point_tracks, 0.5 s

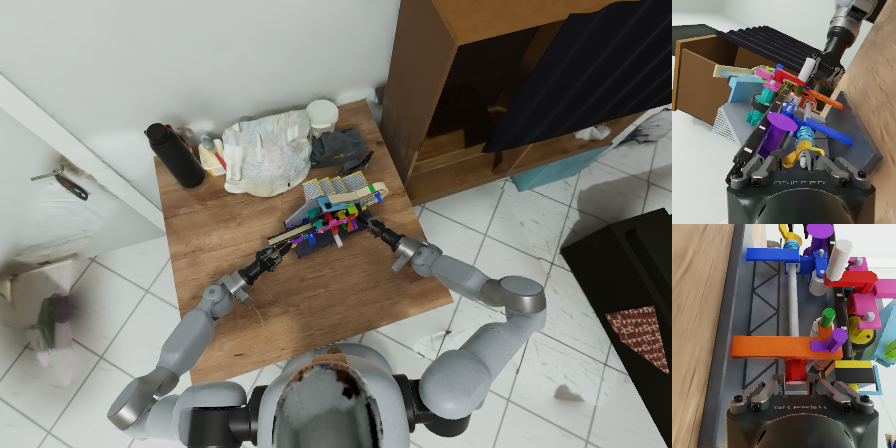R 64 -38 1276, -80 -56 19, 0 -32 -95, 24. L -155 59 1230, 75 -63 20, 31 61 73, 28. Camera 1264, -1 -36 -93
0: (383.1, 232.8, 1.254)
1: (354.2, 215.3, 1.297)
2: (354.8, 210.9, 1.256)
10: (261.1, 265.0, 1.205)
11: (292.5, 245.7, 1.247)
12: (286.7, 237.5, 1.212)

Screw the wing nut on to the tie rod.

0: (382.0, 233.4, 1.254)
1: (353.0, 215.0, 1.286)
2: (353.3, 213.0, 1.267)
10: (262.6, 264.7, 1.216)
11: (291.0, 243.1, 1.267)
12: (290.2, 239.7, 1.219)
